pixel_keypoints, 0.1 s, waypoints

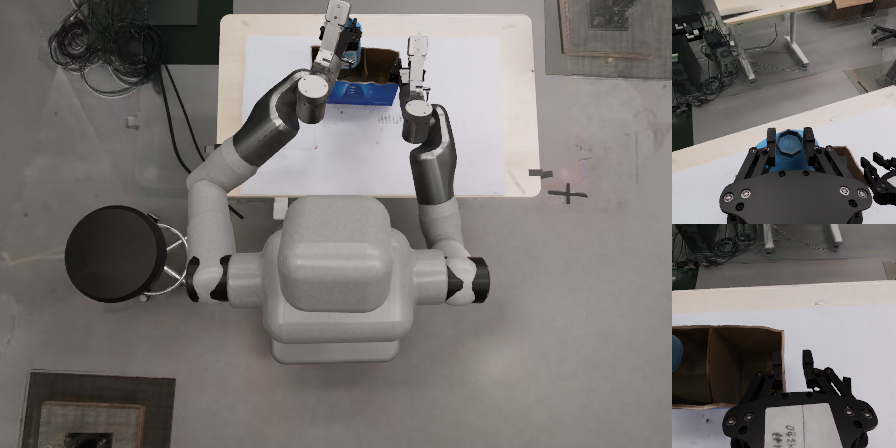R 178 -412 1180, 0 -75 66, 100 0 0, 20. L 23 -451 1026, 28 -83 49, 95 31 -3, 26. Camera 1323, 1 -13 -99

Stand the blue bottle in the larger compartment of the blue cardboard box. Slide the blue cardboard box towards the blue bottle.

R579304499565265500583266500 L494259516516210516501203515
